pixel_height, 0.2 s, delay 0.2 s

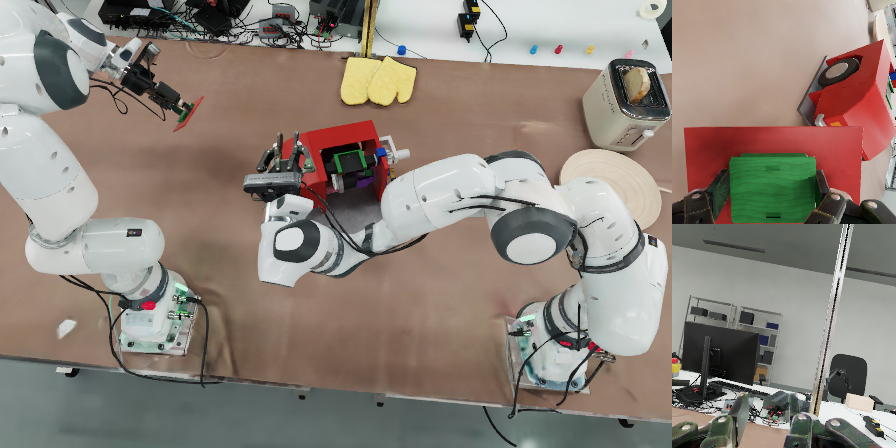R -102 777 611, 4 -13 99, 97 -22 -7, 33. L -420 908 805, 73 65 -21, 52 -73 -43, 68. Camera 1110, 1 90 44, 100 -1 0

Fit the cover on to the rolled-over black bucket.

R289138333500500500501 L202107233495491477460
